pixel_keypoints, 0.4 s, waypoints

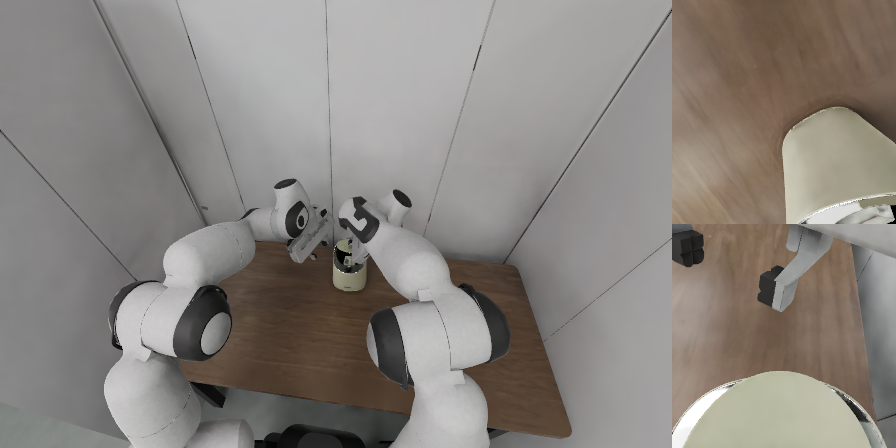R 54 67 1047, -48 50 73, 8 -80 60, 0. L -58 88 1033, 31 73 61, 56 -66 50, 53. Camera 1019, -1 -69 -73

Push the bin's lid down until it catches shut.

R535529513515555511515548511 L469504537490526528485547527
